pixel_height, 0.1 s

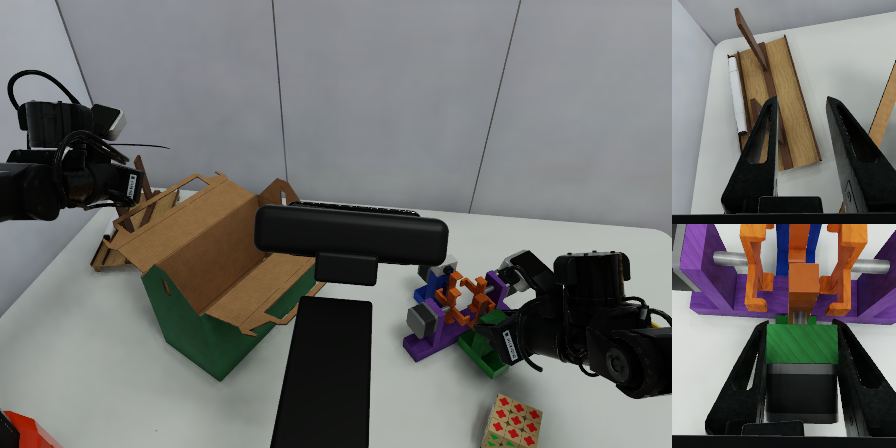R 226 514 409, -40 63 67, 86 -1 51, 36. L -334 389 596, 1 50 87, 97 20 -13, 29. Camera 593, 0 63 78, 100 0 0

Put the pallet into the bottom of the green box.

R493327075498492500464 L126178190495495497501
